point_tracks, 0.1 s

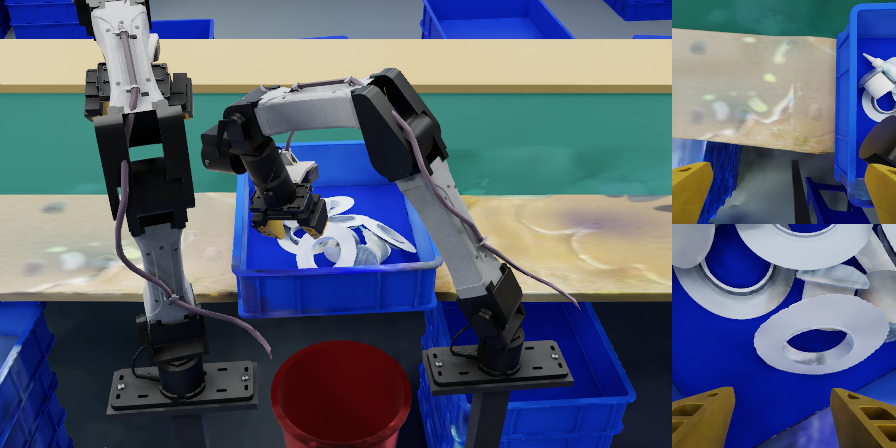R -65 13 1278, 29 67 68, 92 0 -40, 59. L -288 -164 1145, -5 45 89, 100 -5 8, 94. Camera 857, 0 -81 -59
0: (272.5, 180.9, 1.196)
1: (276.6, 231.6, 1.293)
2: (318.7, 232.0, 1.262)
10: (128.6, 64.3, 1.038)
11: (182.5, 113.5, 1.150)
12: (105.5, 116.6, 1.141)

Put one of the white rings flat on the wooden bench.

0: (268.3, 177.6, 1.194)
1: (272.3, 225.6, 1.295)
2: (313.7, 227.8, 1.264)
